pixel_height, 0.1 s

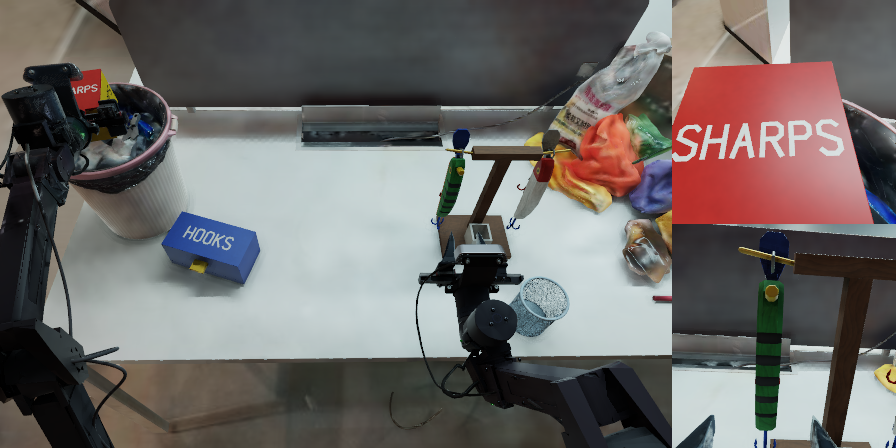R 233 682 438, 2 -8 100, 100 -1 -2, 44. L -439 548 614, -22 37 90, 97 0 24, 76. Camera 867, 1 82 57, 100 -1 0

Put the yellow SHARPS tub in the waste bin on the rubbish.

R464240186500500500501 L089121299494500498484
